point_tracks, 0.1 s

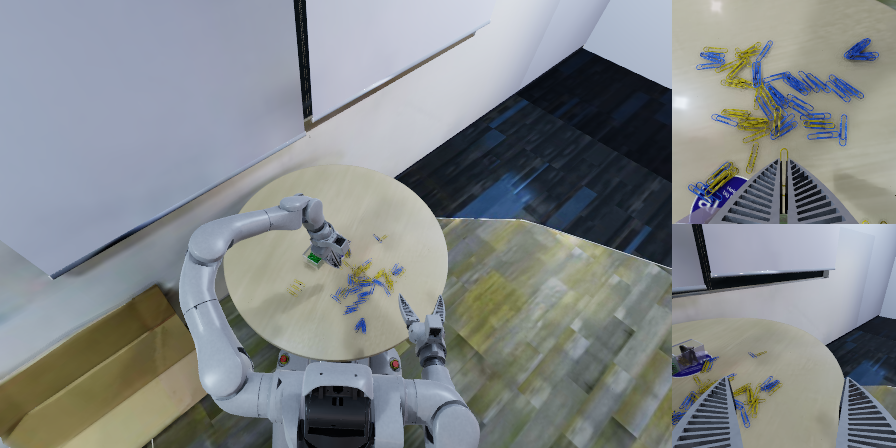R 273 239 1231, 3 -59 81, 100 4 -1, 119. L 5 148 1386, 27 59 76, -55 75 -38, 4. Camera 1317, 0 -56 -83
0: (426.0, 327.6, 1.134)
1: (398.6, 296.8, 1.232)
2: (441.5, 298.5, 1.230)
10: (327.8, 246.5, 1.295)
11: (335.5, 267.1, 1.381)
12: (339.1, 261.9, 1.391)

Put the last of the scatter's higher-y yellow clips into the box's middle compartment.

10: (326.9, 237.6, 1.306)
11: (334.6, 257.6, 1.395)
12: (338.2, 252.5, 1.403)
